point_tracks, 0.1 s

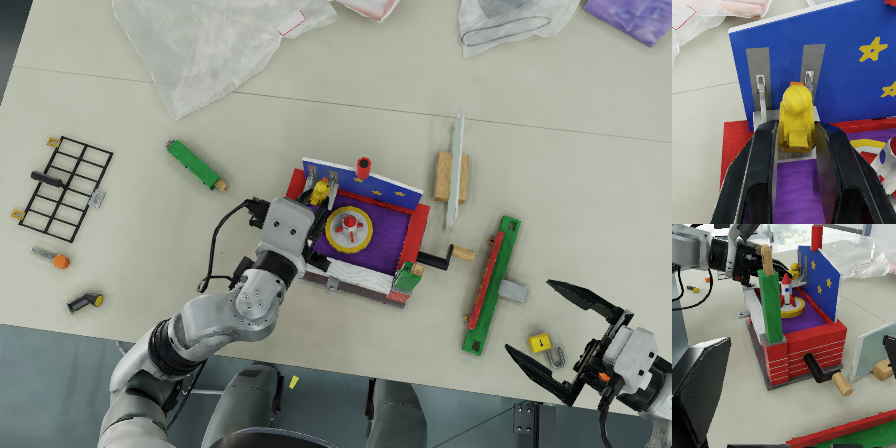R 217 103 639, -80 -53 27, 59 -78 21, 82. L -25 -30 744, 41 -74 54, 90 41 -12, 17. Camera 837, 0 -24 -97
0: (639.7, 385.9, 0.606)
1: (511.1, 357.5, 0.628)
2: (559.8, 281.3, 0.649)
10: (272.2, 274.8, 0.679)
11: (329.5, 206.4, 0.741)
12: (302.9, 194.4, 0.746)

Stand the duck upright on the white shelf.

0: (639.8, 385.7, 0.607)
1: (511.1, 357.8, 0.628)
2: (559.9, 280.9, 0.649)
10: (272.5, 275.5, 0.686)
11: (322.3, 204.2, 0.749)
12: (308.1, 197.9, 0.751)
